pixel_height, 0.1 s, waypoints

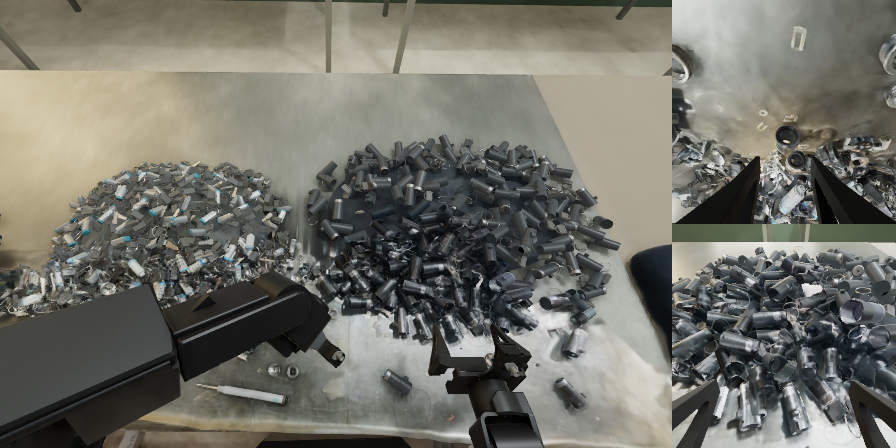R 238 549 80, -1 38 93, 100 0 1, 99. L -81 601 110, -27 94 21, -61 0 -79, 39. Camera 646, 2 89 46, 100 -2 0

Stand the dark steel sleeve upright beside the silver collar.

L286320033500499500501
